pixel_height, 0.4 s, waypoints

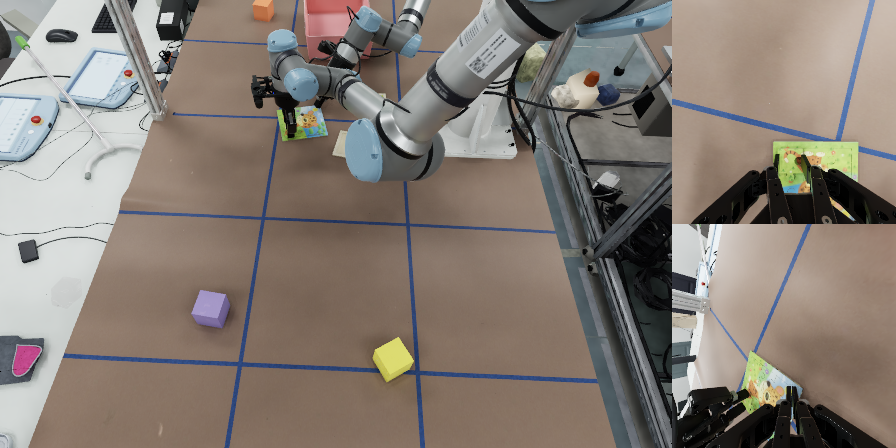R -37 998 1162, -50 82 -29, 71 58 41, 5. L -122 998 1037, 0 100 0, -21 0 98, 39. Camera 1017, 2 82 57, 100 -2 0

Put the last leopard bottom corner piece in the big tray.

R319104017501500499500 L290130018500500500490
